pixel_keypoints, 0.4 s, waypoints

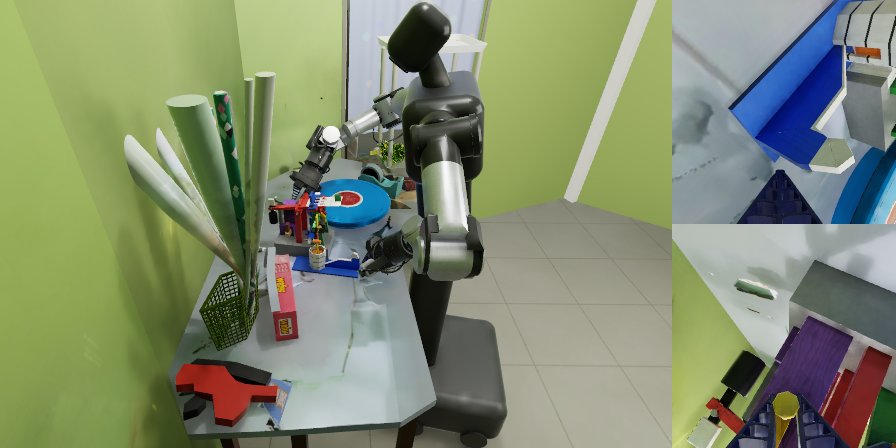R -150 -69 1440, -48 86 -18, 85 50 16, 15. L 92 122 1304, -54 33 77, -55 -84 -3, 0. Camera 886, 0 -82 -57

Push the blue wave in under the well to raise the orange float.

R475430500456470501461473499 L547541503522552503526560503
